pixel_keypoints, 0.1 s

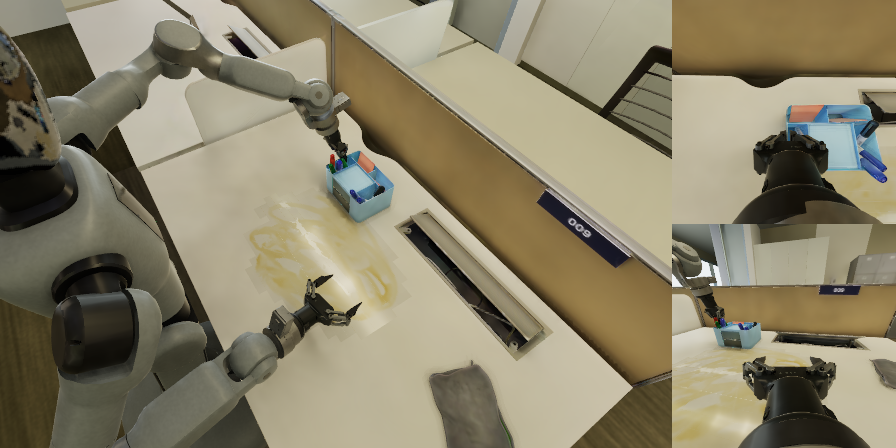R 29 163 954, 69 -38 61, 69 59 -42, 102. L 29 -213 1255, 30 42 86, 54 66 -51, 8. Camera 976, 0 -59 -81

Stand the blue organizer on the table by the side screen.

L498372499510406502507402497
